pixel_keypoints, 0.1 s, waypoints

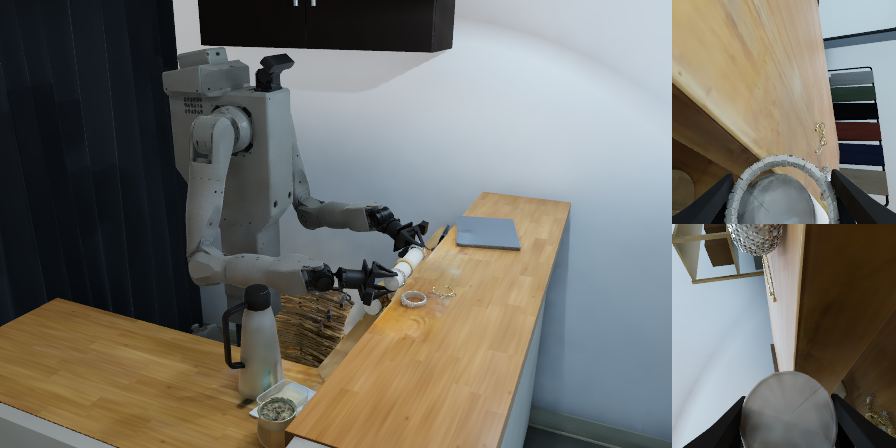R 164 169 1725, 98 9 18, -16 89 42, 49. L 270 91 1910, 55 54 -63, 3 -77 -63, 58. Base. Head 0 40. Camera 960, 0 -94 -34

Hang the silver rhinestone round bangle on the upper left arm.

R516582500558573501553599499 L560514501585532502582556498 B500500500
